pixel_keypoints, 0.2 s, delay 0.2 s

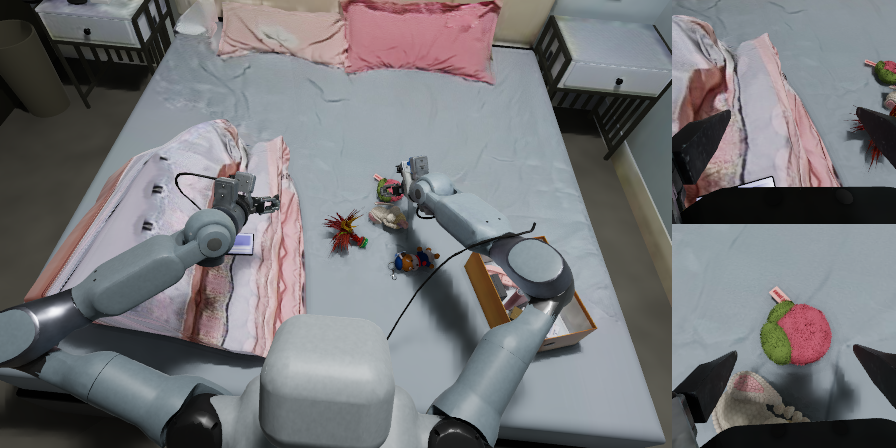R 193 -118 1328, -18 -12 98, 97 -17 16, 101. L -197 -83 1056, 14 -35 93, 98 18 -8, 101. Camera 1115, 2 -56 -83

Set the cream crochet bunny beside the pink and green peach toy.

R585463482546473469579449487
